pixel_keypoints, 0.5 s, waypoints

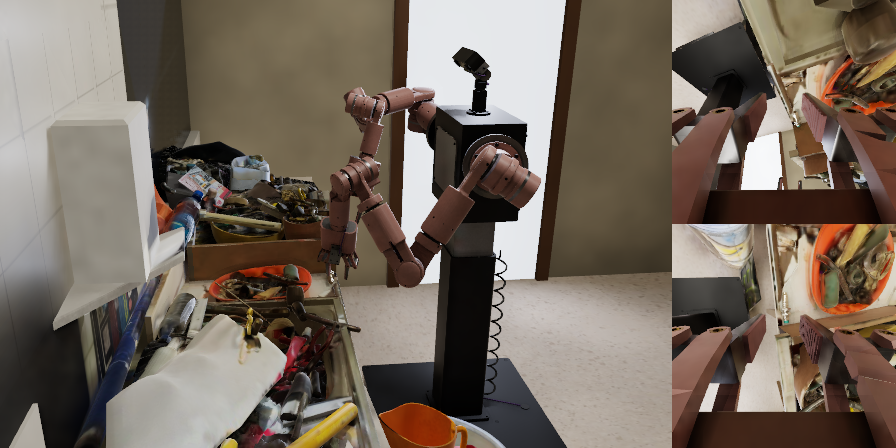R 35 -4 1905, -26 94 21, -97 -25 -8, 38. L 4 127 1737, -2 66 75, -98 -17 13, 40. Camera 827, 0 -94 -34

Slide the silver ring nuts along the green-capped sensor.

R510491511509551513492546512 L502534522487569523512568531
